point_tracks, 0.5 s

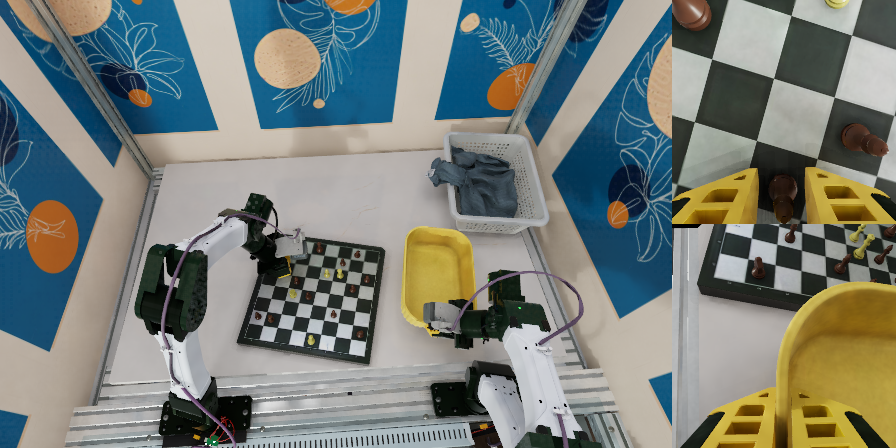R 213 225 865, -70 18 69, 9 -94 34, 5. L -133 111 1027, 43 48 77, 12 81 -57, 21. Camera 954, -2 -55 -83
0: (481.9, 323.9, 0.783)
1: (430.6, 329.8, 0.861)
2: (430.7, 318.4, 0.870)
10: (260.1, 246.1, 0.935)
11: (286.5, 272.2, 1.015)
12: (285.9, 258.8, 1.039)

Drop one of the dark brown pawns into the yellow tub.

0: (481.9, 323.8, 0.782)
1: (430.6, 328.5, 0.862)
2: (430.7, 319.4, 0.869)
10: (259.3, 245.2, 0.930)
11: (286.2, 267.7, 1.016)
12: (285.9, 261.0, 1.027)
